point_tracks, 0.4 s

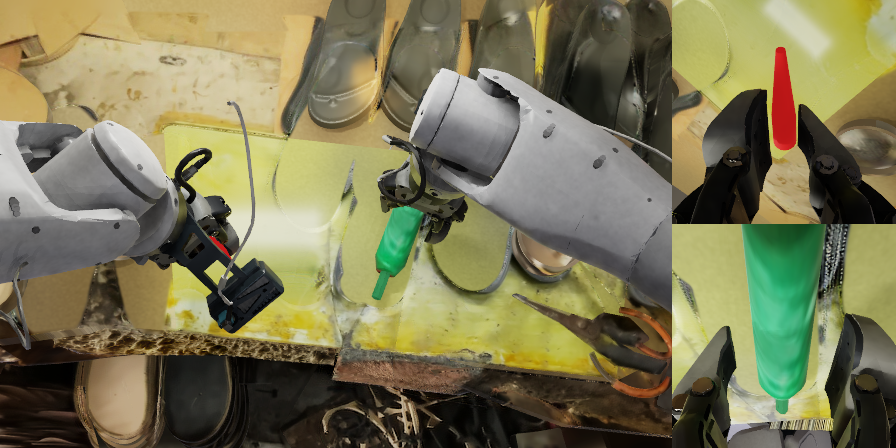R 92 -11 912, -14 32 94, 92 38 1, 58. L -134 20 801, 24 19 95, -76 65 6, 15. Camera 870, 10 -37 -92
0: (435.6, 178.7, 0.800)
1: (381.2, 203.2, 0.912)
2: (438.8, 227.1, 0.912)
10: (163.2, 221.3, 0.686)
11: (201.8, 252.7, 0.802)
12: (225.7, 231.8, 0.800)

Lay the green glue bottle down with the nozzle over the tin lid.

0: (428.5, 191.0, 0.826)
1: (376.0, 213.7, 0.937)
2: (432.1, 236.9, 0.938)
10: (163.0, 221.2, 0.686)
11: (206.8, 248.3, 0.801)
12: (220.4, 236.4, 0.800)
